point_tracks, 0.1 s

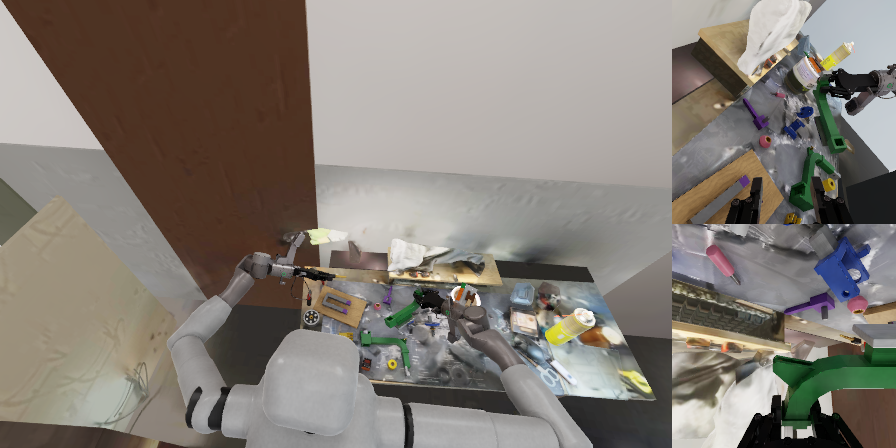R 319 270 1138, -44 -14 89, -85 39 -36, 25. L -33 203 1144, 94 21 28, 27 10 -96, 44. Camera 1193, 2 -65 -76
0: (442.7, 306.1, 1.031)
1: (423.4, 291.4, 1.146)
2: (414.6, 296.9, 1.130)
10: (297.4, 271.5, 1.110)
11: (329.6, 278.9, 1.113)
12: (325.6, 274.5, 1.175)

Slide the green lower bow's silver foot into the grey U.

0: (438.2, 302.9, 1.035)
1: (418.5, 288.8, 1.147)
2: (412.2, 292.6, 1.136)
10: (297.7, 271.0, 1.117)
11: (329.8, 278.2, 1.121)
12: (325.7, 274.3, 1.182)
